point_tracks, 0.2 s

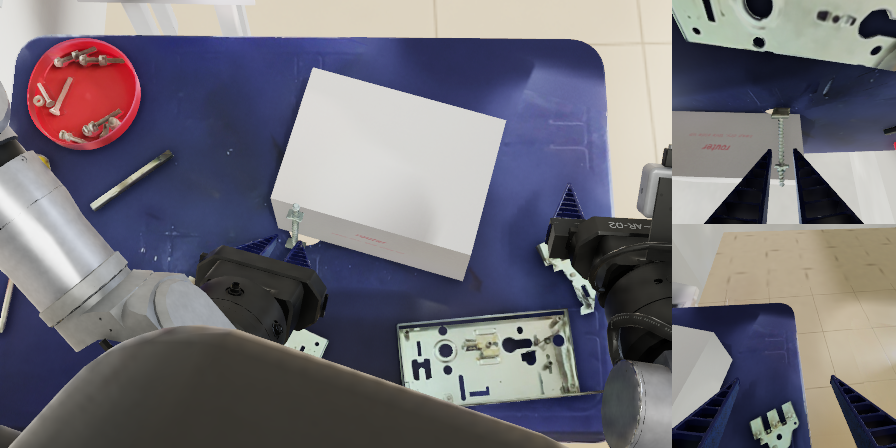R 277 -31 818, 5 -65 76, 100 5 -2, 93. L -52 23 860, 20 -34 92, -96 -25 11, 24. Camera 906, 0 -23 -97
0: (648.0, 278.0, 0.726)
1: (561.0, 190.0, 0.819)
2: (677.3, 195.5, 0.816)
10: (251.3, 295.1, 0.749)
11: (265.0, 241.1, 0.862)
12: (305.5, 251.8, 0.857)

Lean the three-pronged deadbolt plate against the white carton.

0: (642.5, 293.2, 0.748)
1: (551.4, 213.7, 0.843)
2: (662.6, 210.2, 0.842)
10: (219.5, 284.2, 0.726)
11: (238.4, 232.5, 0.839)
12: (280.3, 240.4, 0.833)
